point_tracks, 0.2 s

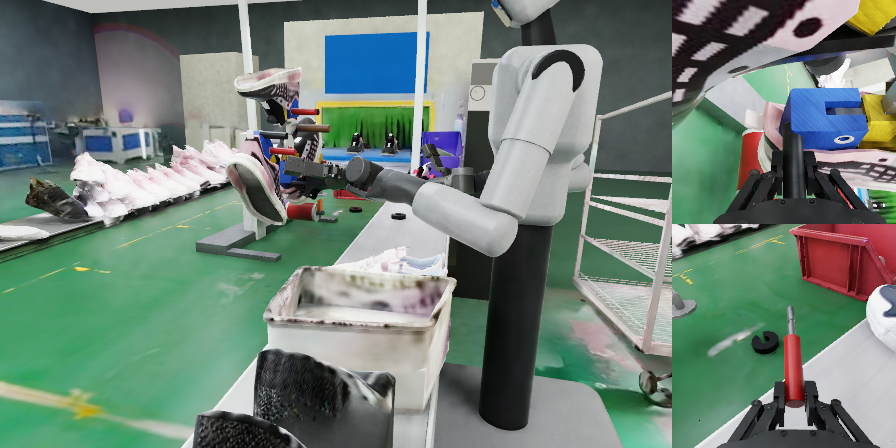R 215 -113 1481, -58 3 81, 81 -2 58, 16. L -99 -109 1211, -64 3 76, 15 -97 16, 17. Camera 328, 1 -97 -25
0: (426.9, 186.8, 1.383)
1: (396.2, 190.3, 1.471)
2: (403.9, 190.5, 1.491)
10: (327.6, 179.7, 1.119)
11: (301.2, 177.8, 1.214)
12: (299.0, 190.8, 1.208)

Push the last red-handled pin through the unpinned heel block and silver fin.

0: (422.5, 191.4, 1.366)
1: (390.7, 189.0, 1.447)
2: (394.6, 190.1, 1.461)
10: (327.6, 179.7, 1.119)
11: (300.7, 180.9, 1.213)
12: (299.5, 187.9, 1.209)
